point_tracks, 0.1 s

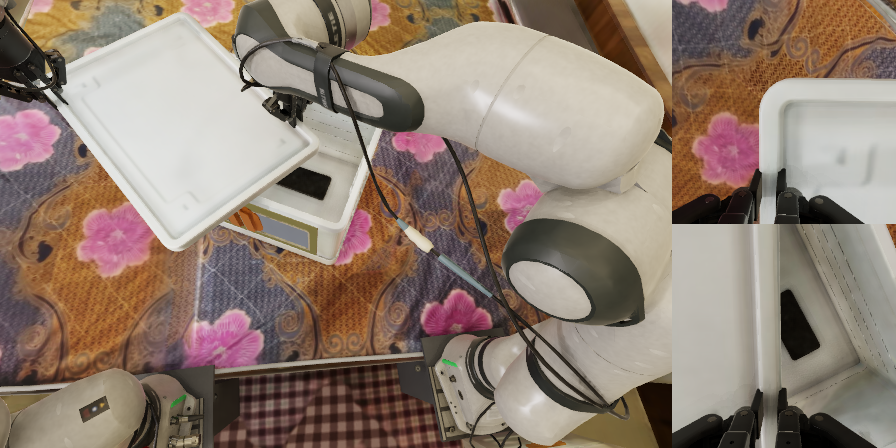R -86 -224 701, -6 38 92, 74 -61 30, 16. L -575 -254 677, -6 38 92, 74 -61 30, 16. Camera 925, 7 -37 -93
0: (292.1, 74.3, 0.590)
1: (289.1, 123.5, 0.696)
2: (302.1, 114.9, 0.706)
10: (6.4, 50.6, 0.566)
11: (65.5, 96.7, 0.682)
12: (48.3, 105.3, 0.671)

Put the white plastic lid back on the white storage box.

0: (307.8, 65.2, 0.597)
1: (305.2, 113.6, 0.705)
2: (311.8, 108.5, 0.711)
10: (18.3, 59.3, 0.559)
11: (71.5, 105.9, 0.673)
12: (62.3, 111.3, 0.667)
